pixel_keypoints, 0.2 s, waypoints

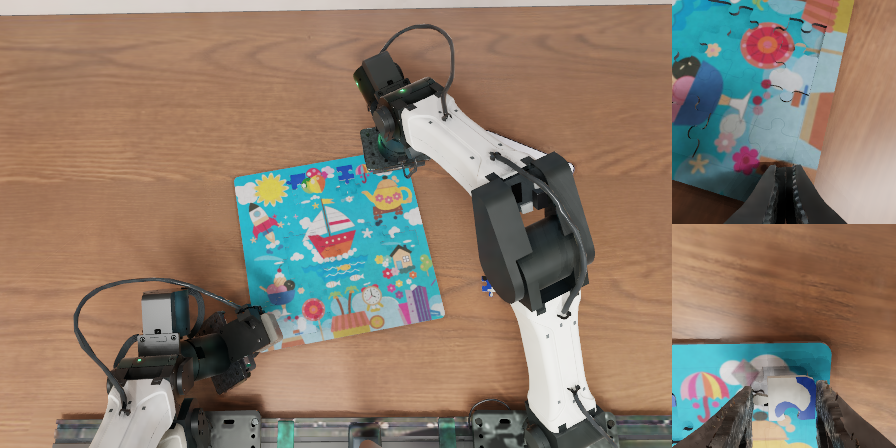R 95 -112 946, 2 14 99, 98 -18 1, 33. L -114 180 860, 61 -2 80, 44 85 -31, 0. Camera 890, -2 -33 -95

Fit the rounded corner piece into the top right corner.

R561373503541407503569400503 L365706504426693507421676507
